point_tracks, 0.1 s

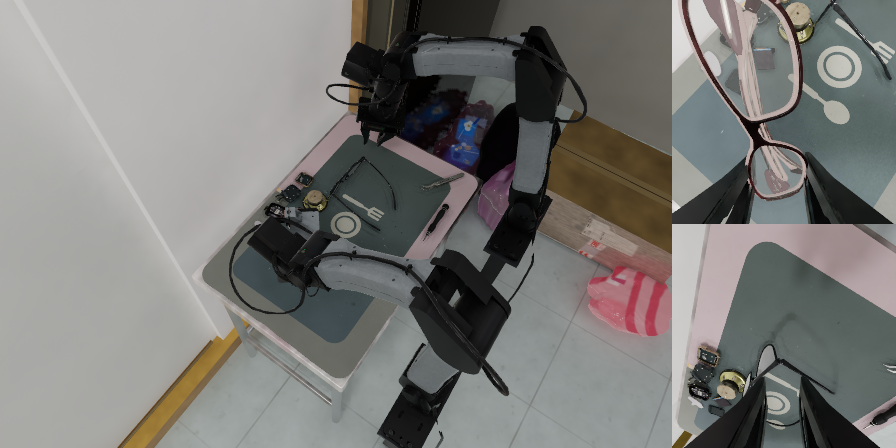R 81 -191 1121, -17 51 84, 98 18 9, 27. L -60 68 988, -4 -3 100, 100 -7 4, 40. Camera 970, 0 -52 -86
0: (385.8, 101.0, 1.020)
1: (361.9, 137.0, 1.119)
2: (382.3, 141.2, 1.124)
10: (304.4, 265.5, 0.868)
11: (320.7, 257.3, 0.989)
12: (290.7, 259.4, 0.987)

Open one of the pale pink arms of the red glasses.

0: (389.6, 98.4, 0.993)
1: (361.5, 137.7, 1.085)
2: (383.6, 139.5, 1.097)
10: (307.3, 264.4, 0.867)
11: (321.5, 250.3, 0.987)
12: (295.0, 246.6, 0.983)
